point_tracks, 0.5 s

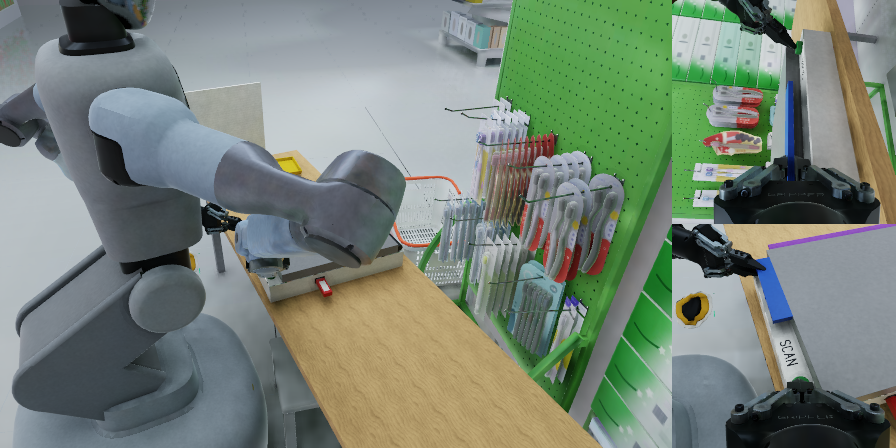R -155 110 1153, -9 29 95, 99 -7 12, 0. L -238 8 1307, 95 23 -19, -11 86 50, 10. Camera 1229, 0 -84 -54
0: (267.6, 259.7, 1.039)
1: (265.3, 271.6, 1.152)
2: (273.9, 270.8, 1.154)
10: (205.4, 216.6, 1.329)
11: (246.2, 231.8, 1.314)
12: (246.5, 222.2, 1.299)

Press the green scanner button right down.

0: (268.7, 262.6, 1.043)
1: (266.4, 274.2, 1.156)
2: (274.9, 273.5, 1.159)
10: (205.4, 216.5, 1.329)
11: (246.3, 231.5, 1.314)
12: (246.5, 222.3, 1.300)
